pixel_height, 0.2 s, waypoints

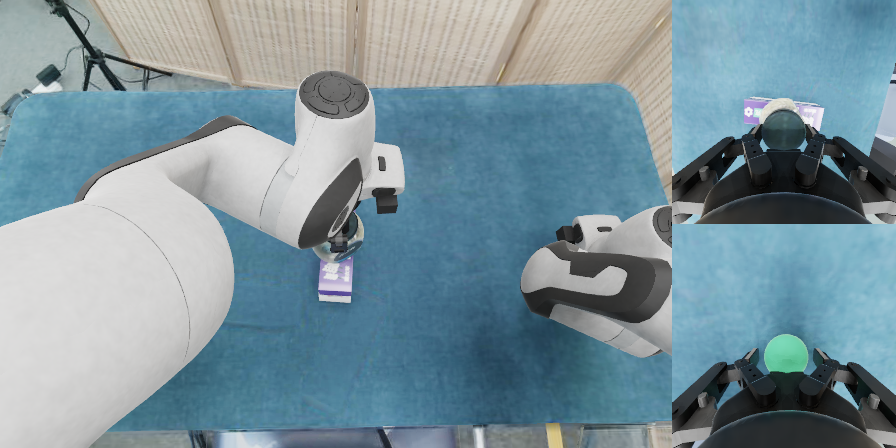R 399 815 194, 0 100 0, 100 0 2, 85. L -2 686 288, 0 100 0, 5 0 -100, 64. Camera 843, -1 92 38, 100 1 0

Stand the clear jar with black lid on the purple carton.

R558297029500501500460 L338223158500499500521
